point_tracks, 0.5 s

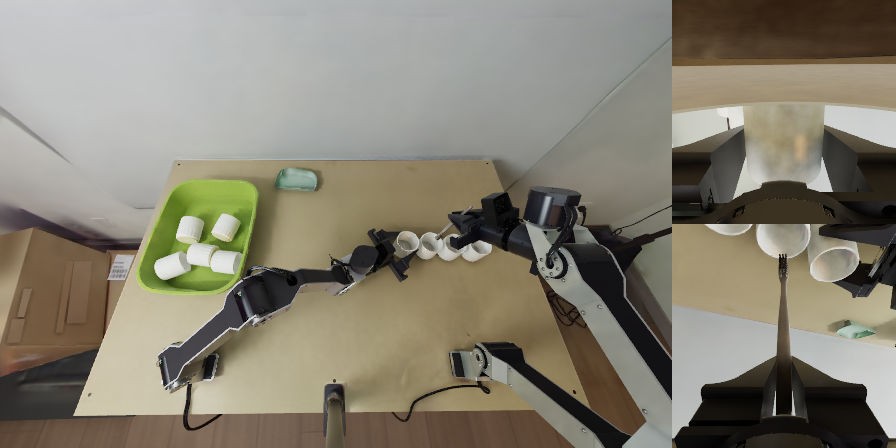R 276 -18 560, -36 -30 88, -89 40 -22, 10. L 212 55 702, 87 -38 32, -49 -78 39, 60. Camera 702, 1 -46 -89
0: (504.2, 233.6, 0.454)
1: (459.1, 213.7, 0.564)
2: (449.0, 218.7, 0.557)
10: (375.1, 260.3, 0.663)
11: (400.4, 231.8, 0.717)
12: (416.9, 254.0, 0.686)

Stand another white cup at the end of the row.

0: (487.6, 233.3, 0.459)
1: (442.8, 215.1, 0.566)
2: (436.3, 218.7, 0.561)
10: (375.0, 261.4, 0.679)
11: (403.9, 238.7, 0.724)
12: (411.8, 249.2, 0.709)
